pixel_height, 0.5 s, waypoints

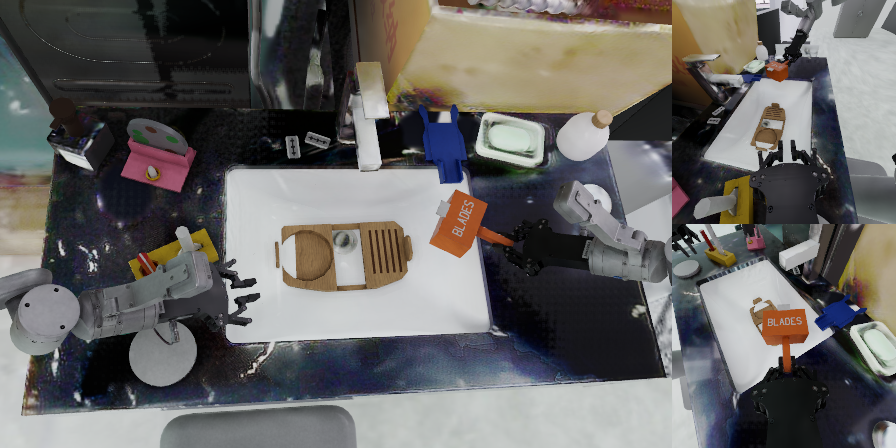R 369 787 274, -68 66 31, 42 1 91, 14. L -28 757 178, 84 46 27, 30 1 -95, 14. Camera 1012, 12 93 35, 99 -13 0

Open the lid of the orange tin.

R470256229501476501486 L295281243502504493490
